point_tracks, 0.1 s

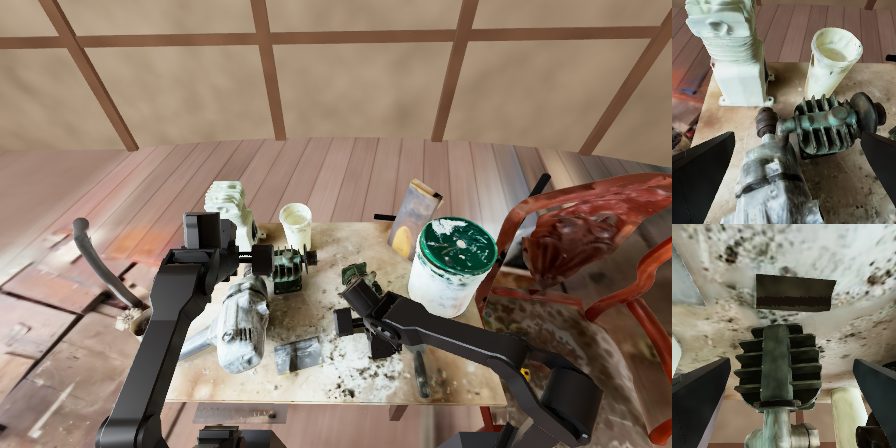R 82 228 798, -9 16 98, -99 12 -11, 86. L -218 67 701, 3 -9 100, 100 -2 -3, 86. Camera 829, -2 -68 -73
0: (378.6, 319.4, 0.681)
1: (388.1, 310.0, 0.804)
2: (347.8, 316.1, 0.793)
10: (217.7, 265.9, 0.582)
11: (262.7, 253.6, 0.700)
12: (215.9, 254.3, 0.703)

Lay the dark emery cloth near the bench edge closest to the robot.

0: (376.8, 319.7, 0.682)
1: (387.8, 312.0, 0.804)
2: (347.3, 317.7, 0.795)
10: (217.7, 265.9, 0.581)
11: (262.7, 253.6, 0.700)
12: (215.9, 254.2, 0.702)
